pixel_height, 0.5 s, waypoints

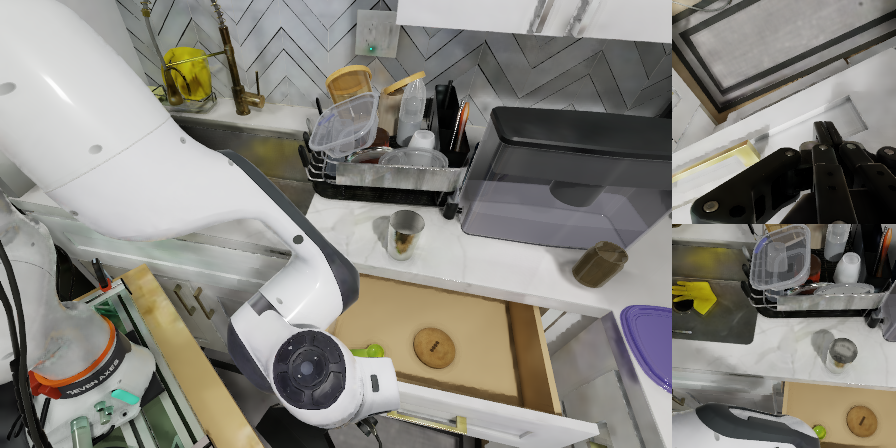R 19 651 157, 12 98 14, -75 0 66, 2. Camera 782, 0 73 68, 100 0 0

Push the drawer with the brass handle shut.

R348392132500502500499
